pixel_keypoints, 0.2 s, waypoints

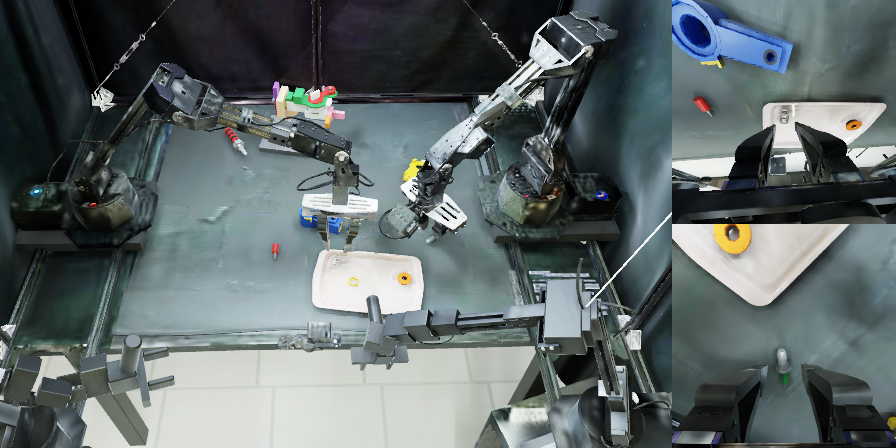R 205 12 1267, 3 63 78, -63 -59 50, 31. L 2 39 1228, -4 82 57, 100 7 -3, 28. Camera 1017, 0 -65 -76

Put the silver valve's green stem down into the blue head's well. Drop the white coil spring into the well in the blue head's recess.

R600453500602518501587499499 L503454500513528500489526501
